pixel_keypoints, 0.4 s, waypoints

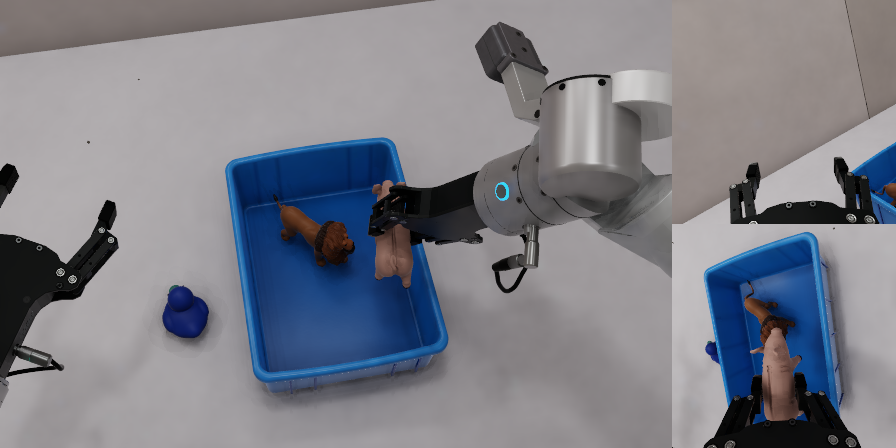R 53 4 720, -49 19 85, 87 22 45, 30. L -213 -19 638, 29 -87 41, 94 34 5, 72. Camera 750, 0 -52 -85

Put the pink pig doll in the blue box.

R579509513487554515506558498 L152678500
